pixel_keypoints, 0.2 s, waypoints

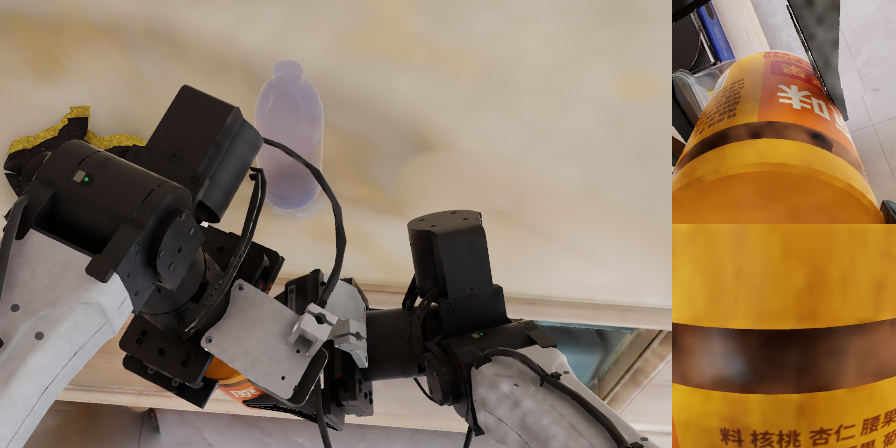R -63 112 753, -97 13 21, -3 -91 42, 73. L -82 87 691, 19 40 90, -45 85 -28, 73. Camera 751, 4 -51 -86

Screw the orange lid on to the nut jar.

R564673497425742508424650484 L341592500365746502425598498
